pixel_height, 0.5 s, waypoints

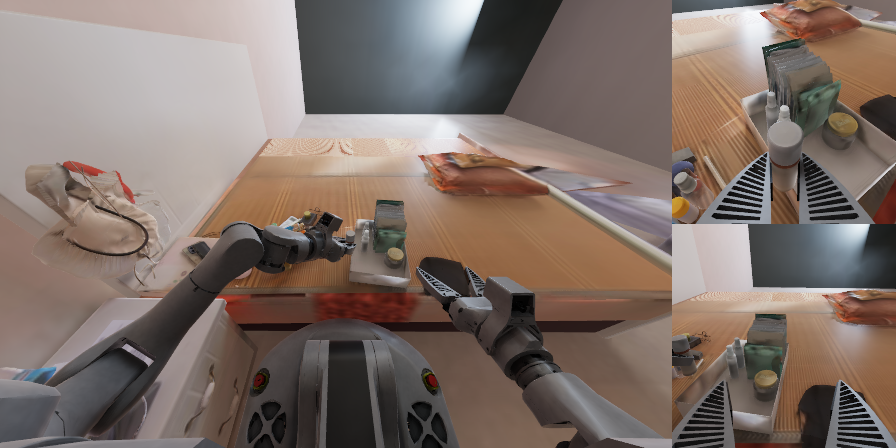R 285 427 290, 0 37 93, 100 -1 0, 119. L 48 502 458, 52 62 59, 76 -2 -65, 30. Base. Camera 643, 0 66 75, 100 0 0

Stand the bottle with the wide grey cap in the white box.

R443272216500500500501 L374244127501557501494 B500500500
